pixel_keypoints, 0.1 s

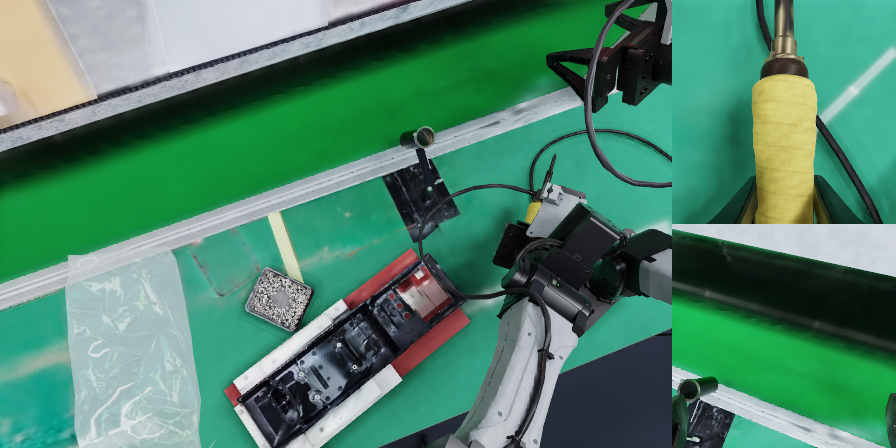R 285 -212 521, -56 -47 69, 75 -63 18, 98. L 304 20 720, 29 -28 91, 92 33 -20, 27. Camera 760, 0 -25 -97

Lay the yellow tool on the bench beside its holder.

R861257500 L694568533689530535677524526
